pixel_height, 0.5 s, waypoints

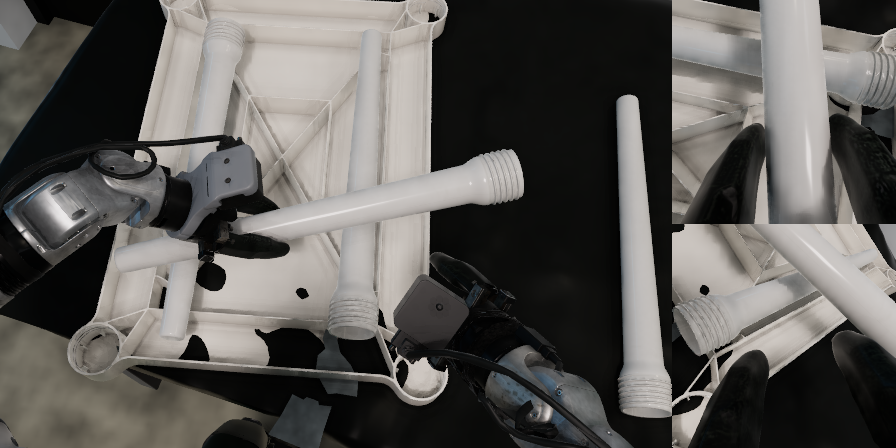R 86 546 187, -36 59 72, 45 -57 69, 37. L -65 585 263, 75 66 7, 17 -8 -98, 32. Camera 714, 0 91 42, 100 0 0

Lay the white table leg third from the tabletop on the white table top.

R436281156489528514499 L282215129498454495468
